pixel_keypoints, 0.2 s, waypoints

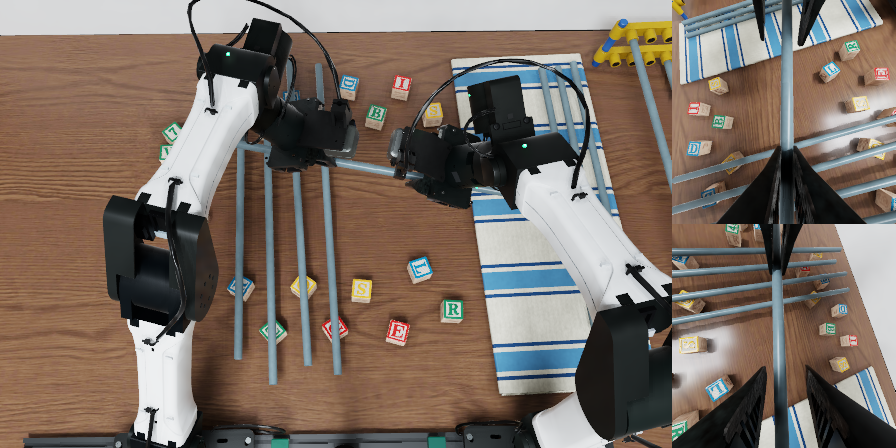R 118 -77 845, -52 -1 86, 20 -97 11, 40. L -9 -97 861, 59 34 73, -21 94 -26, 12. Camera 925, 0 -35 -94

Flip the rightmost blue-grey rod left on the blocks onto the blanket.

R637419508576460507583398509 L441347499493413502495394498
